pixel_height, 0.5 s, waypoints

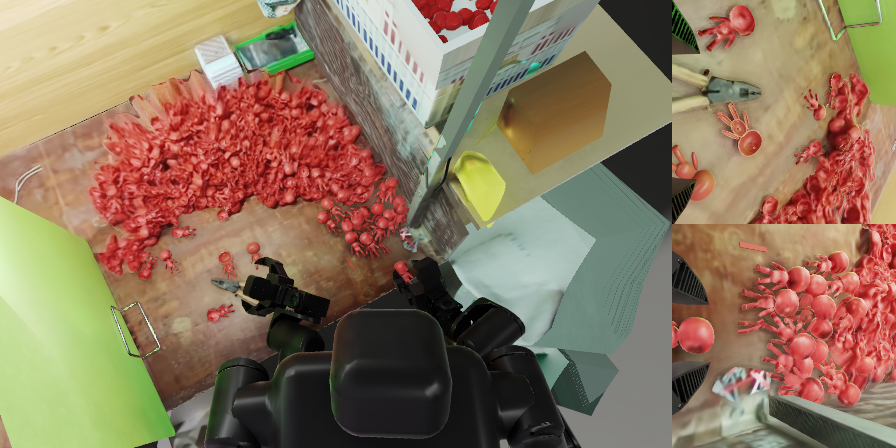R 171 1155 244, -32 72 62, 89 0 46, 47. L -240 1153 215, -71 62 33, 31 -15 94, 94. Camera 1220, -1 95 31, 100 1 0

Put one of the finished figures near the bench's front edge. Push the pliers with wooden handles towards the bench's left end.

R406270065500500500499 L248286063498495498500
